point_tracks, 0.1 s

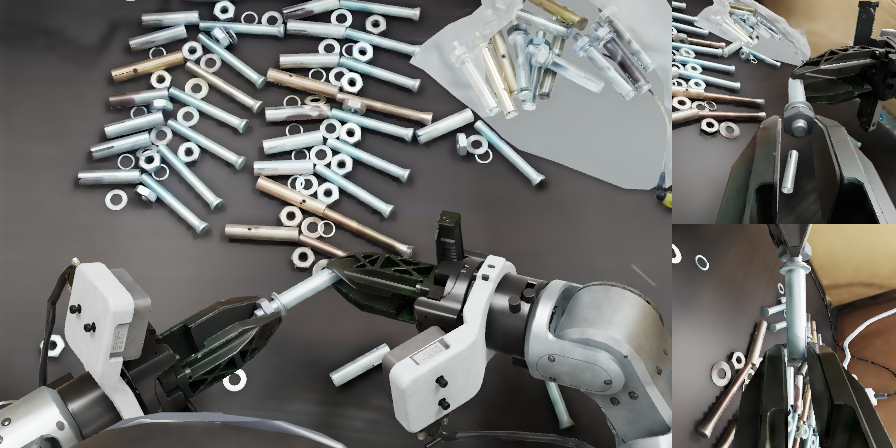R 7 33 692, -88 -20 42, -13 -77 -63, 10. L -50 60 675, 82 -47 33, 55 48 -69, 15. Camera 759, 0 -31 -95
0: (521.6, 317.0, 0.641)
1: (349.1, 291.1, 0.702)
2: (343.4, 257.0, 0.683)
10: (89.9, 416.4, 0.636)
11: (272.0, 332.7, 0.663)
12: (244.9, 303.1, 0.688)

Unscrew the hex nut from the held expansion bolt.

0: (522.2, 316.5, 0.641)
1: (349.2, 283.8, 0.698)
2: (345.6, 261.2, 0.686)
10: (87.1, 417.0, 0.635)
11: (262.1, 322.2, 0.665)
12: (251.0, 315.8, 0.683)
